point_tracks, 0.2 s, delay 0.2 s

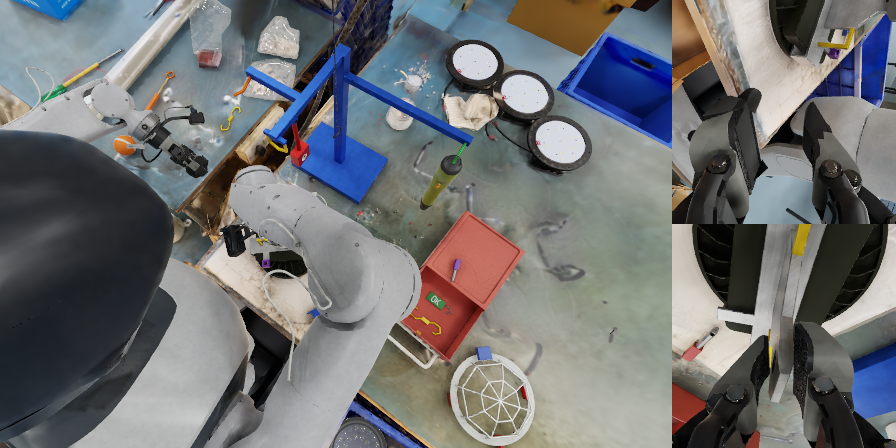R -140 23 863, 1 31 95, -32 -90 30, 15. L -362 -144 904, 67 59 44, 40 21 -89, 24. Camera 992, 0 -31 -95
0: (272.7, 217.6, 0.749)
1: (283.5, 239.2, 0.858)
2: (279.8, 226.9, 0.868)
10: (161.8, 139.7, 0.851)
11: (202.4, 171.4, 0.884)
12: (201.6, 170.3, 0.924)

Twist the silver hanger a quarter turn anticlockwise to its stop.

0: (272.4, 218.0, 0.749)
1: (283.8, 242.3, 0.855)
2: (278.5, 224.7, 0.870)
10: (161.8, 139.7, 0.851)
11: (202.5, 171.4, 0.885)
12: (201.7, 170.3, 0.924)
